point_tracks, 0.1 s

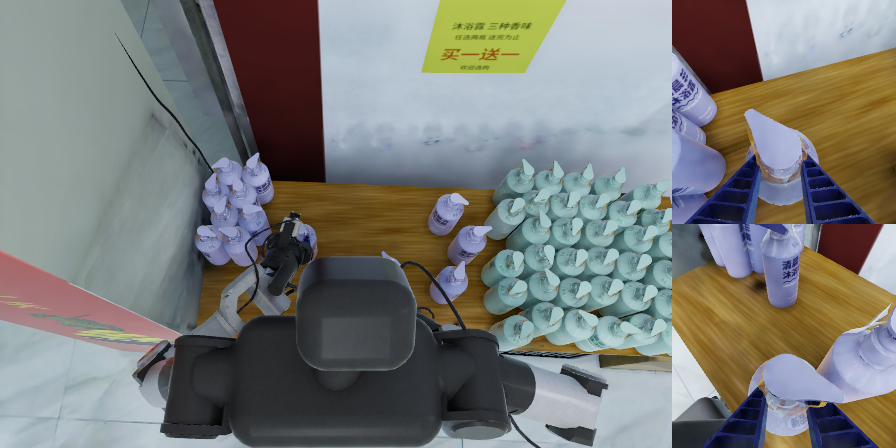R 99 205 1301, -56 -31 77, 70 -67 24, 32. L -97 26 1363, 26 -49 83, 94 31 -11, 34. Camera 1474, 0 -34 -94
0: (403.9, 322.9, 1.209)
1: (366.8, 308.8, 1.294)
2: (380.3, 294.9, 1.307)
10: (285.9, 257.1, 1.263)
11: (310.1, 236.6, 1.360)
12: (291.7, 230.4, 1.366)

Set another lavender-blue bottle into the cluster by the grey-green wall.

0: (403.2, 322.2, 1.203)
1: (370.2, 303.8, 1.292)
2: (375.4, 298.4, 1.297)
10: (284.4, 256.4, 1.257)
11: (302.9, 233.9, 1.356)
12: (296.1, 231.6, 1.358)
